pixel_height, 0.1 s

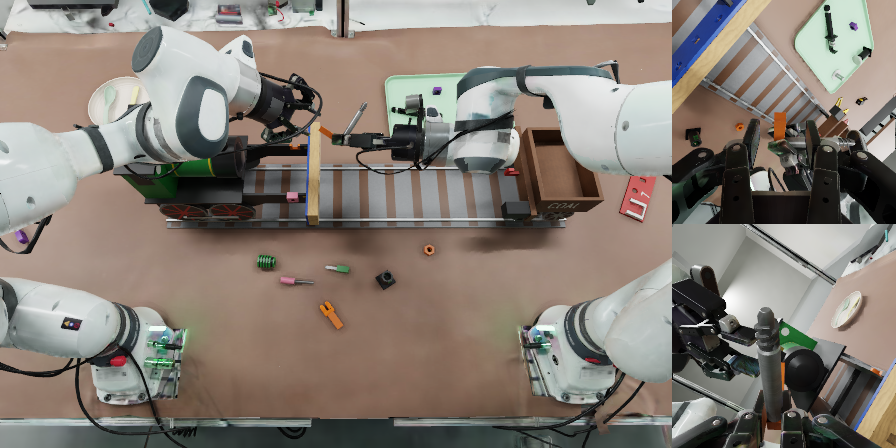R -2 731 465, -99 11 13, 16 83 53, 13. L -60 692 486, 56 80 22, 49 -54 68, 39. Camera 1039, -1 94 35, 100 1 0

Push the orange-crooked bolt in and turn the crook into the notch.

R340143300500497499487 L310122347500500500501
